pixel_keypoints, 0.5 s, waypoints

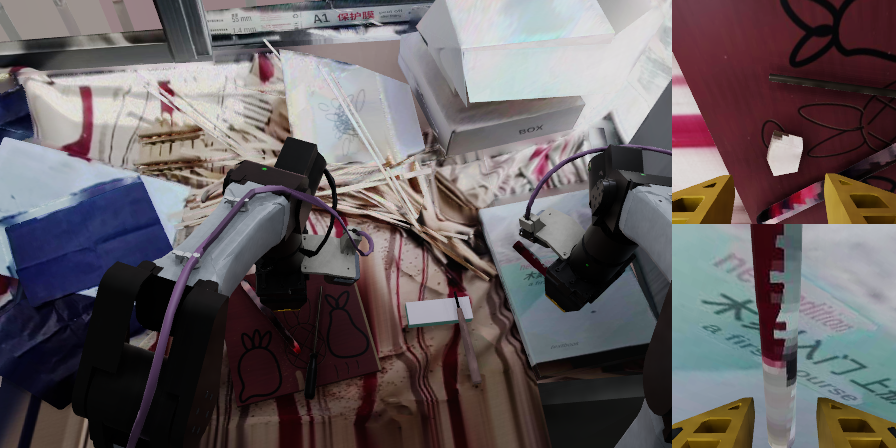R 326 91 895, -1 48 88, 76 -56 32, 28. L -67 79 886, 1 46 89, 4 89 -46, 42. Camera 864, 0 -48 -88

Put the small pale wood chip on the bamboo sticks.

R764540500720613499744581501 L447541530453630523452566526
